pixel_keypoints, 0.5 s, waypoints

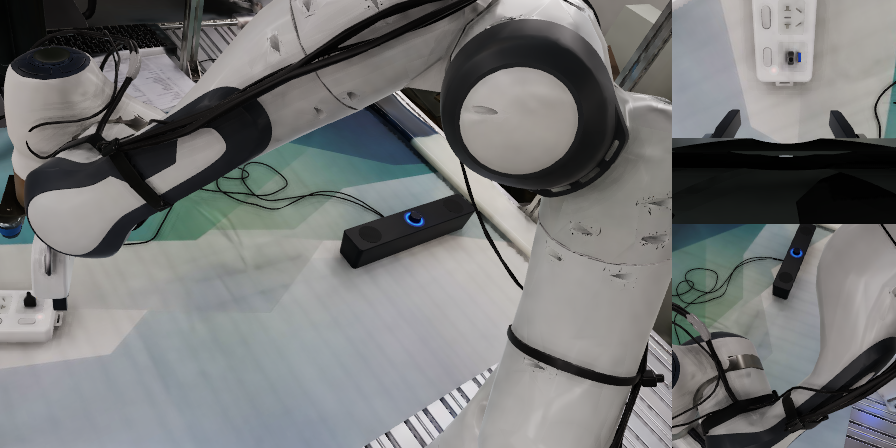R -363 70 758, -28 69 67, -19 -72 67, 80. Camera 771, 27 -68 -68

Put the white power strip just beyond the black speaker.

R226492507226630509237538510
